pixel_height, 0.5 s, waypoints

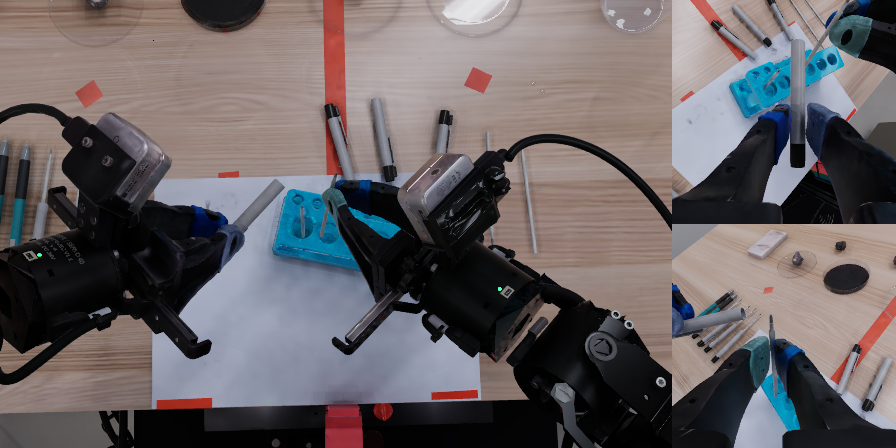R 2 522 91, -73 35 59, 68 27 68, 2. L -72 515 63, 70 64 32, 67 -42 -61, 9. Camera 698, 0 99 13, 100 0 0

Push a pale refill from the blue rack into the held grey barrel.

R357148186466511519498 L228232184500500500491
